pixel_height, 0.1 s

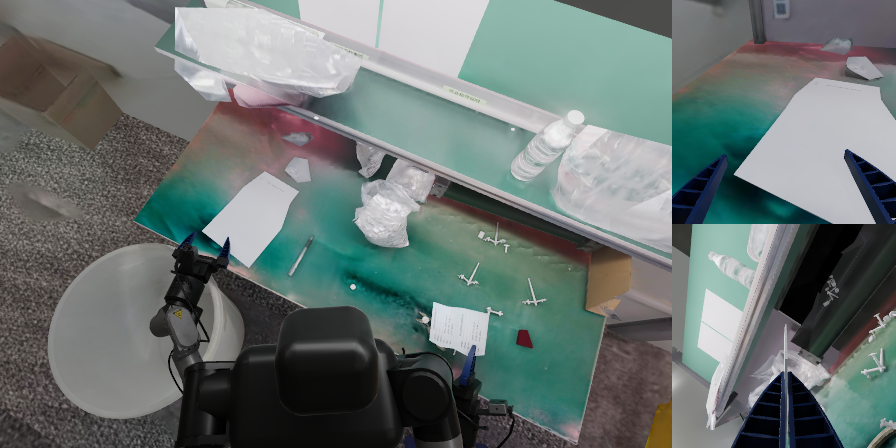R 356 1022 22, 20 -32 93, 54 83 17, 2. L -390 1097 351, 19 28 94, 98 -3 -19, 102. Camera 1172, 0 94 34, 100 0 0

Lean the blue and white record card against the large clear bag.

R469345154500495496498
